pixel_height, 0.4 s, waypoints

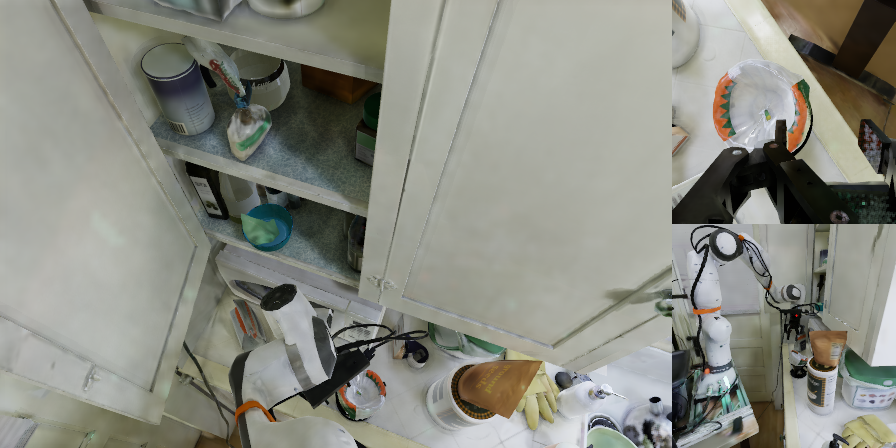R 6 1022 181, 30 91 -29, -80 8 -59, 53. Camera 1252, 1 85 52, 100 -1 0

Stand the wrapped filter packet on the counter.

R338384225500509506498
